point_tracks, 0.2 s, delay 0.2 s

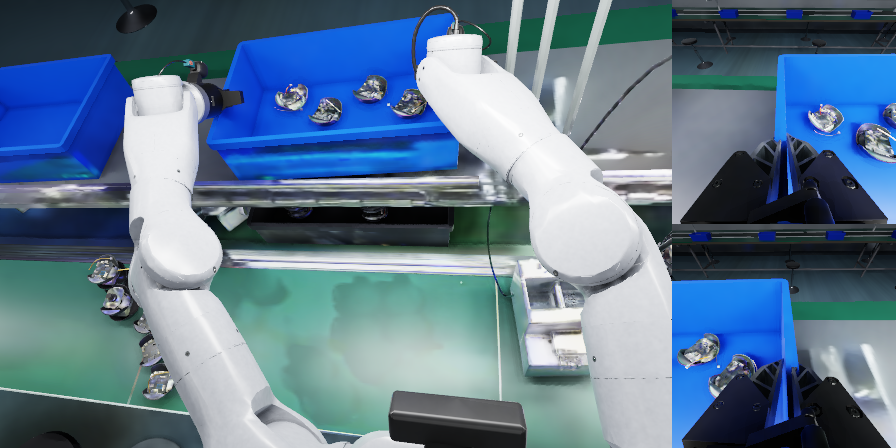R 235 -300 883, 27 -31 91, 96 3 -28, 5. L -233 -270 988, 22 -31 93, 97 -4 -24, 5. Camera 987, -22 -51 -83
0: (453.7, 71.1, 0.774)
1: (449.3, 71.5, 0.887)
2: (462.4, 70.7, 0.880)
10: (202.7, 104.3, 0.877)
11: (234.9, 100.4, 0.985)
12: (224.6, 101.6, 0.991)

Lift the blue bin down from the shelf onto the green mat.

0: (452.8, 62.6, 0.758)
1: (449.4, 63.3, 0.869)
2: (460.2, 62.6, 0.864)
10: (198.2, 96.5, 0.860)
11: (230.3, 92.2, 0.967)
12: (221.9, 93.2, 0.972)
